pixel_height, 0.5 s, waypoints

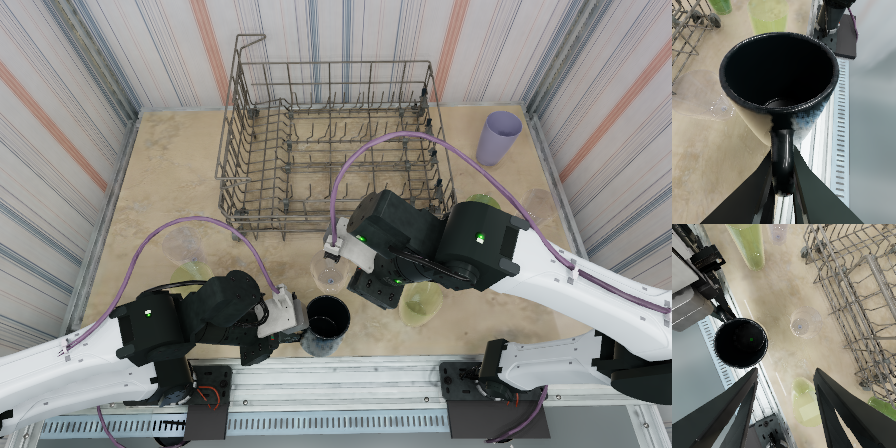R 33 585 241, -43 88 23, 39 -5 92, 52. L -84 698 178, 67 73 10, 22 -6 -97, 13. Camera 845, -1 87 49, 100 1 0

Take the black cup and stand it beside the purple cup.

R357276267500496501499 L299320177510497485487
